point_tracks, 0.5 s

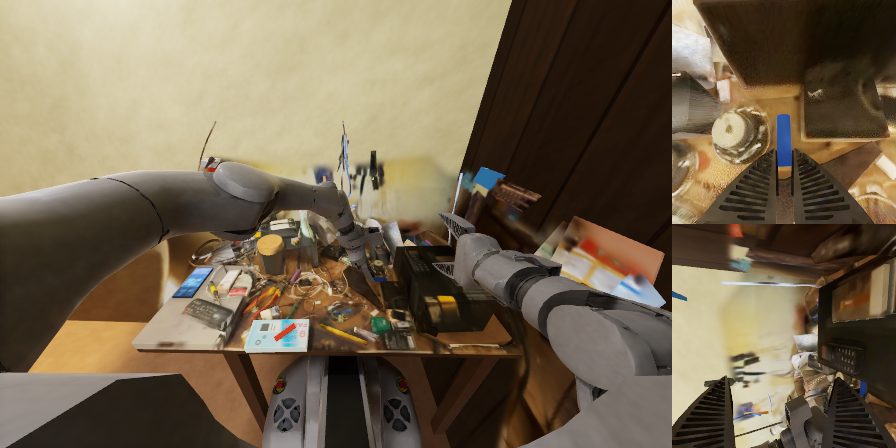R 263 40 521, -3 -22 98, 0 98 22, 119. L 135 204 777, 41 79 46, -1 50 -86, 16. Base. Camera 592, 0 -86 -50
0: (472.4, 258.0, 0.403)
1: (443.6, 212.8, 0.505)
2: (437.5, 265.7, 0.536)
10: (360.6, 255.2, 0.722)
11: (372.7, 281.8, 0.761)
12: (371.3, 274.7, 0.792)
base: (0.000, 0.000, 0.000)

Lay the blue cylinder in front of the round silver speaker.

0: (472.4, 258.0, 0.404)
1: (443.6, 212.8, 0.506)
2: (437.5, 265.7, 0.536)
10: (361.2, 256.8, 0.725)
11: (373.1, 282.5, 0.767)
12: (372.0, 276.7, 0.793)
